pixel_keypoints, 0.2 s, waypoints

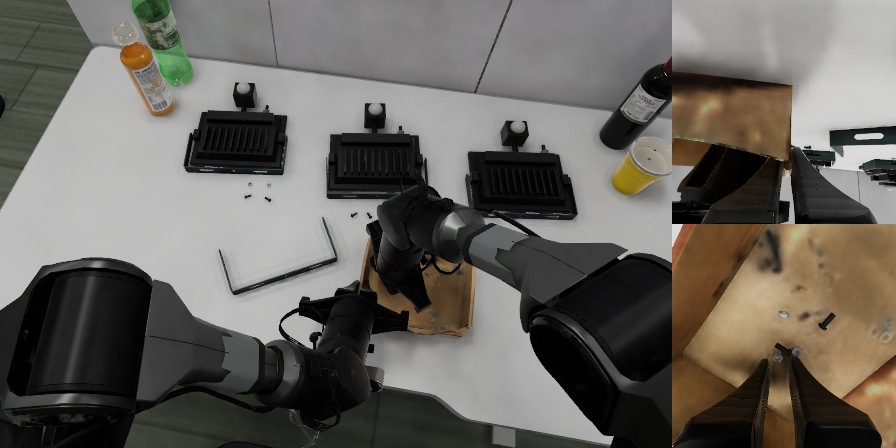R 88 89 727, 0 45 89, 46 79 -40, 15. L 36 98 685, 18 -32 93, -98 -12 15, 6. Camera 705, 0 -45 -89

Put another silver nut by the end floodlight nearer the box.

R571535501555569500565593503 L511665500516597499531601500
